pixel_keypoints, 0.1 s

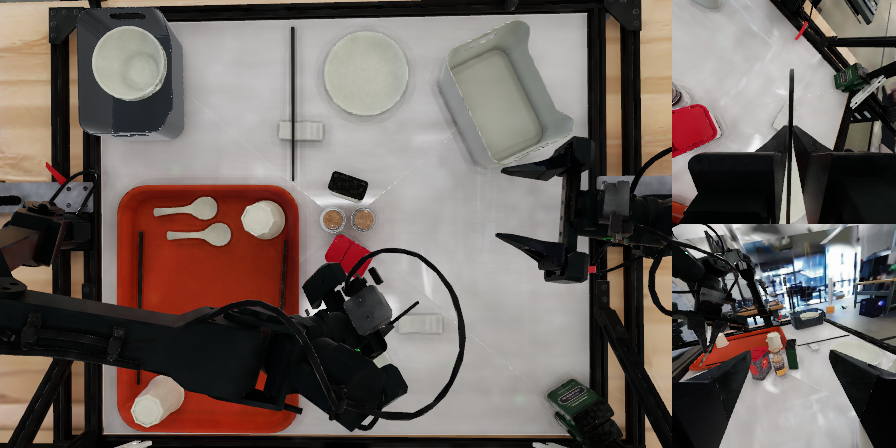R 219 -26 518, -99 -14 9, 15 -97 16, 79. L 65 139 549, 67 5 74, 45 76 -46, 4. Camera 697, -3 0 -100

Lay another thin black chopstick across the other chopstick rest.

R769490500668530500674412501 L527666549583649545572638545
